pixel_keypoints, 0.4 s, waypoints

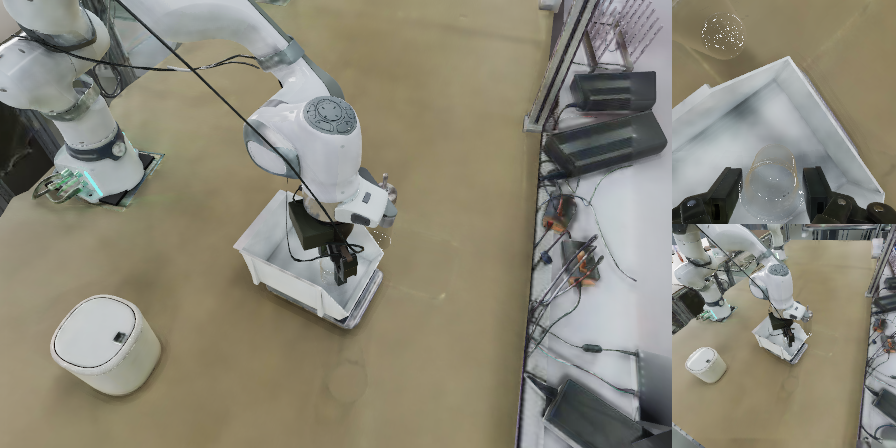R -7 80 882, 0 62 79, 45 70 -55, 51. Camera 836, -1 -61 -79

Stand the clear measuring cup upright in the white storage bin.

R496508506493556493500573518
